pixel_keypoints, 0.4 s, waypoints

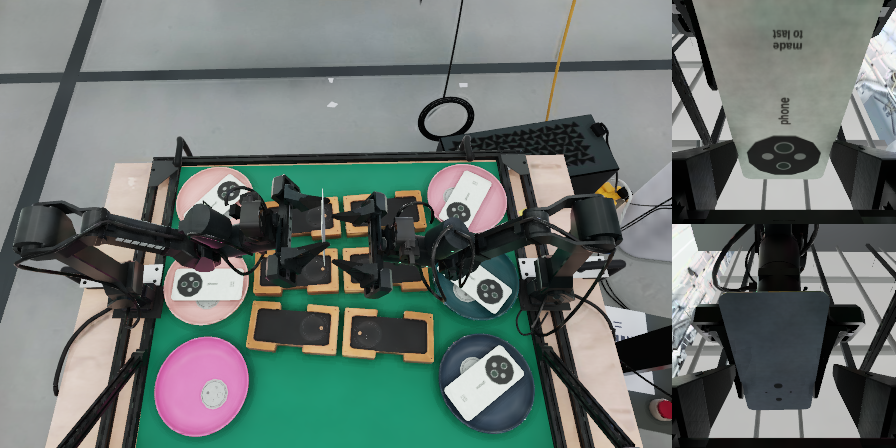R 3 26 745, -92 -15 -36, 1 91 -42, 80. L -21 -2 697, 91 -18 -38, 0 -91 42, 74. Camera 989, -2 -42 -91

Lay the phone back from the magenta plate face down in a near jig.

R552529482491473479490553477 L426517500488476488487521513
